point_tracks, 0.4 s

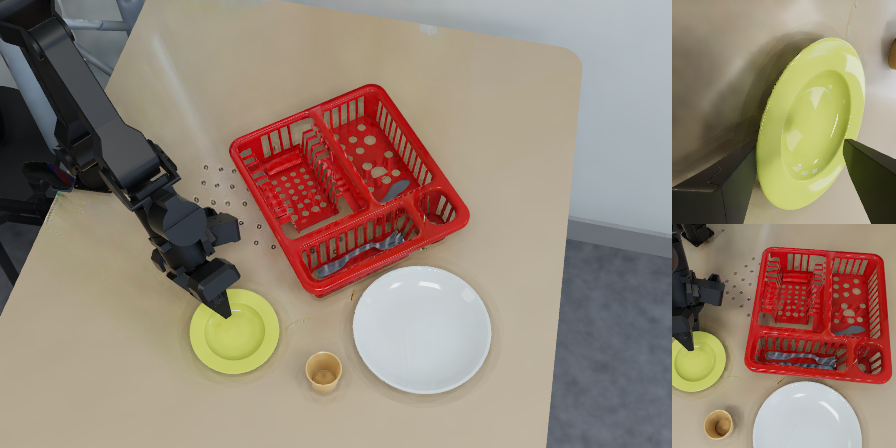R -171 116 1202, 40 80 46, 52 22 -83, 51. Camera 1133, 0 -50 -86
0: (175.7, 239.4, 1.147)
1: (206.7, 298.2, 1.231)
2: (226.6, 312.9, 1.173)

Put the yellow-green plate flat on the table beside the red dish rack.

0: (173.4, 236.7, 1.148)
1: (204.8, 295.8, 1.232)
2: (224.5, 310.0, 1.174)
